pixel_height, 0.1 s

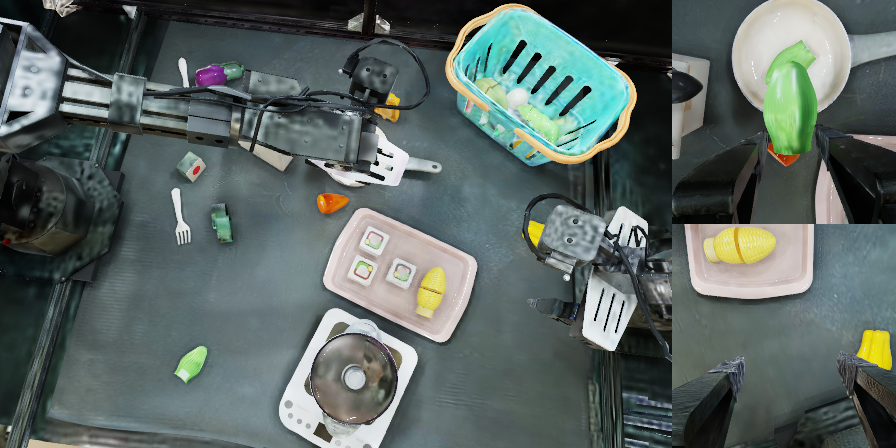R 273 547 78, -32 94 15, 43 1 90, 62. L 18 586 257, 5 94 34, 94 7 -34, 31. Camera 699, 1 96 26, 100 -1 0

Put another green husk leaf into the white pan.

R545279152500500500501 L357157071500463496497
